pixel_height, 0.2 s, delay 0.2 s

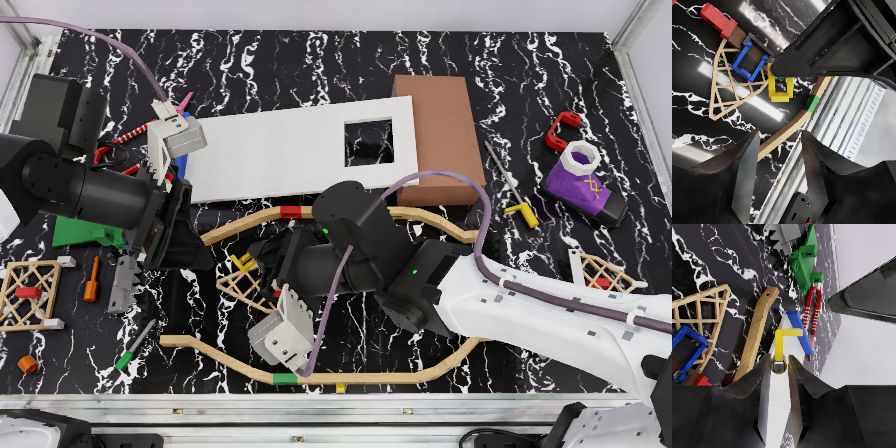R -89 587 245, -87 49 7, -45 -84 30, 12. L -156 549 240, 77 64 7, 48 -50 -72, 33. Camera 724, 1 89 45, 100 -1 0

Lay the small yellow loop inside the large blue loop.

R259258137500500500488 L223254153497501500501
